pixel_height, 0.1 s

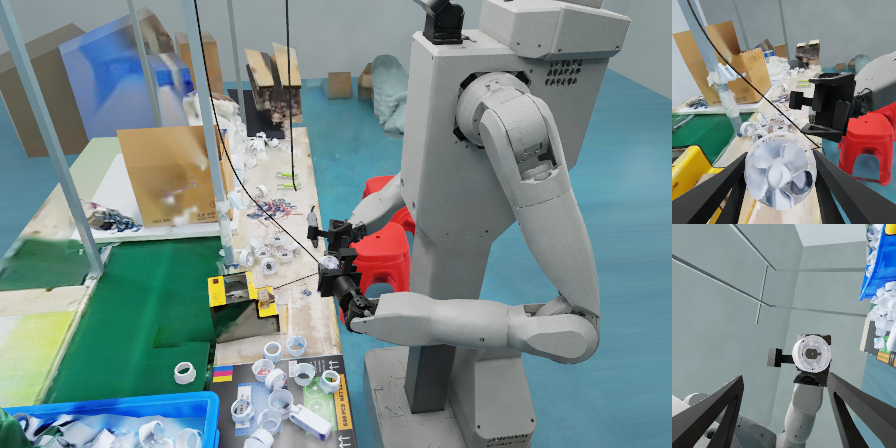R -13 814 1091, -29 -43 -85, -14 90 -41, 71. L -17 804 977, -35 6 93, 92 18 33, 52. Base. Camera 1024, 0 56 83, 100 0 0

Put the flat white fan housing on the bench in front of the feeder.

R330238214505497510501 L328271208493492493492 B500500500
